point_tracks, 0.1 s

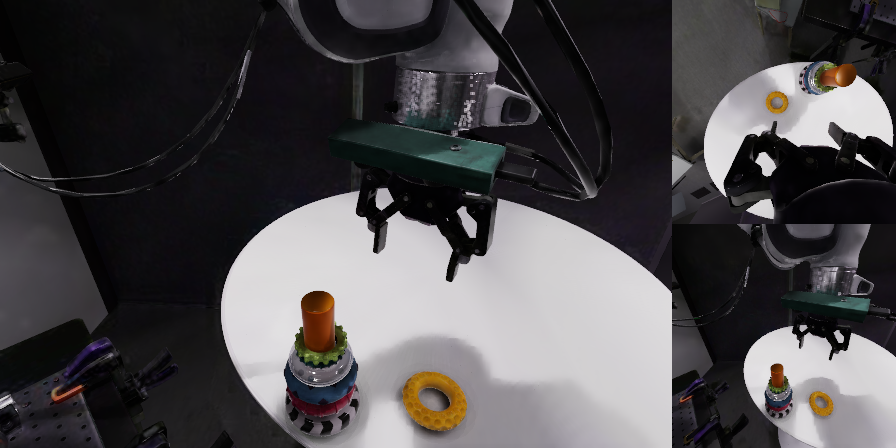R 92 48 436, -3 88 48, -83 -30 48, 88. Camera 481, -2 -87 -49
0: (428.7, 168.9, 0.378)
1: (457.8, 281.2, 0.410)
2: (373.2, 249.3, 0.461)

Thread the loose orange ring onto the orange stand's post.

0: (447.8, 197.6, 0.392)
1: (476.9, 301.8, 0.426)
2: (391.7, 271.3, 0.476)
